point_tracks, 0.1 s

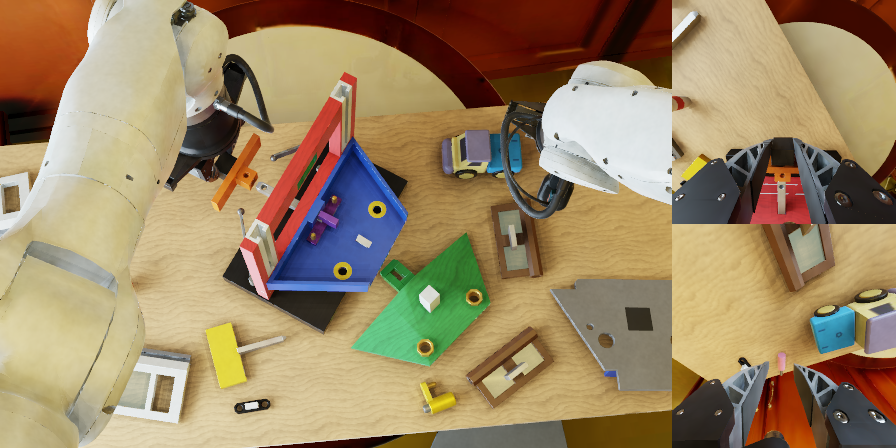R 266 -108 1019, 15 -7 99, -93 -36 11, 30. L -126 -67 981, 8 34 94, 48 -84 26, 24. Camera 1064, 0 -29 -96
0: (579.3, 126.5, 0.901)
1: (586.9, 138.0, 1.016)
2: (545.6, 123.0, 1.022)
10: (197.6, 114.1, 0.869)
11: (232.5, 147.5, 0.987)
12: (212.4, 179.7, 0.976)

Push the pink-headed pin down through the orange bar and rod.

0: (577.3, 125.9, 0.901)
1: (585.2, 137.0, 1.016)
2: (544.0, 122.0, 1.022)
10: (197.5, 114.2, 0.869)
11: (227.2, 156.2, 0.984)
12: (218.0, 170.9, 0.979)
